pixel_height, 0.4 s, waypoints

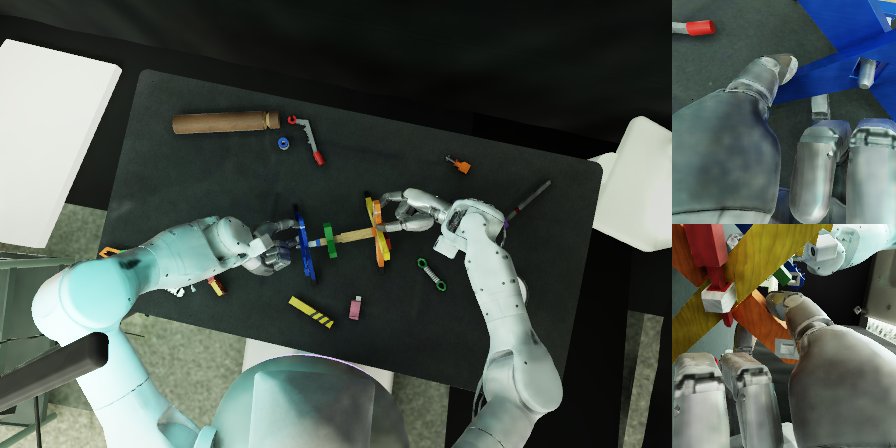R 91 1175 56, -89 22 -40, 16 -68 -72, 23, tips -48 -80 197, -46 -112 198, -27 -79 96, -7 -82 91, 12 -87 82. L -87 1224 36, 90 25 36, 9 70 -71, 23, tips -49 78 194, -50 113 194, -26 78 96, -7 82 92, 11 86 82. Camera 1287, 0 100 4, 100 0 0

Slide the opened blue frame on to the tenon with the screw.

R379221112500500500477t500500500i500500500r500500500 L303230062500500498477t500500500i500500500m500500500r500500500
